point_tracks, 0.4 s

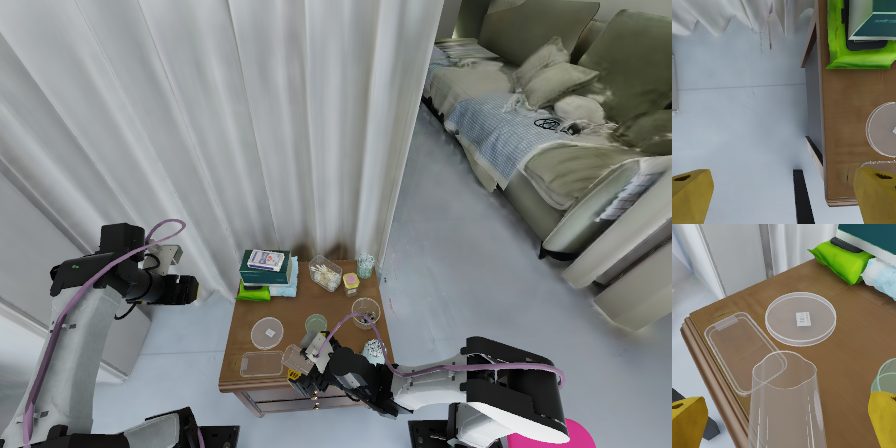R -81 331 698, -79 -5 61, 52 -59 62, 84. L -381 160 653, -2 34 94, 100 0 3, 73. Camera 822, 2 -70 -71
0: (342.3, 374.4, 0.624)
1: (291.0, 375.4, 0.665)
2: (315.5, 338.7, 0.730)
10: (141.0, 285.4, 0.540)
11: (193.6, 292.1, 0.654)
12: (153.2, 292.4, 0.652)

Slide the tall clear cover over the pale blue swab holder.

0: (342.1, 375.9, 0.631)
1: (291.2, 377.2, 0.671)
2: (315.5, 340.5, 0.737)
